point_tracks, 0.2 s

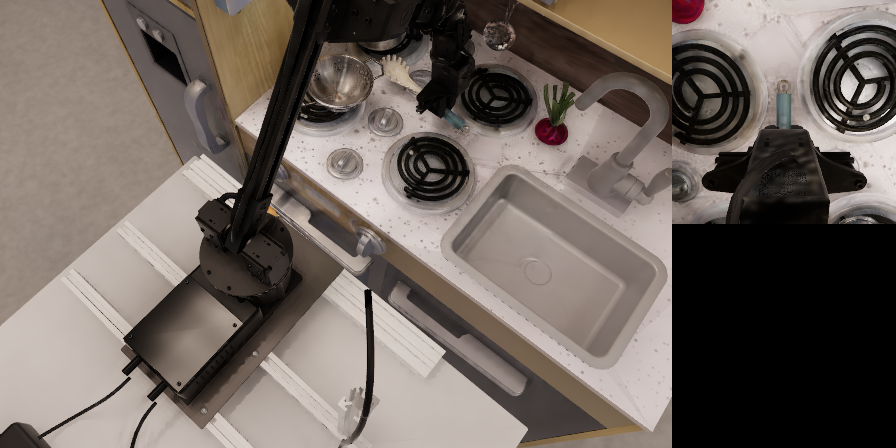R 153 -173 787, 13 50 85, -71 65 -27, 13. Camera 660, 0 -42 -91
0: (444.7, 39.0, 0.684)
1: (448.7, 97.9, 0.791)
2: (433.7, 111.3, 0.782)

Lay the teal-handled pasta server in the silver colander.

0: (448.0, 41.0, 0.684)
1: (447.1, 103.4, 0.789)
2: (438.0, 111.3, 0.783)
